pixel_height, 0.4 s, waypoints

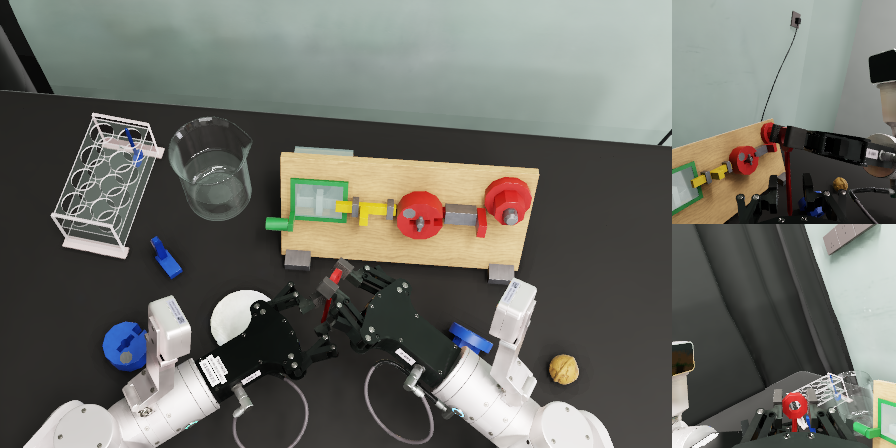R 4 779 318, -78 -25 58, 49 33 81, 22. L -13 824 302, 85 -5 53, 51 -18 -84, 25. Camera 1007, 0 90 44, 100 0 0

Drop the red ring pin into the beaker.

R340281228500500500488 L325310183500500500475
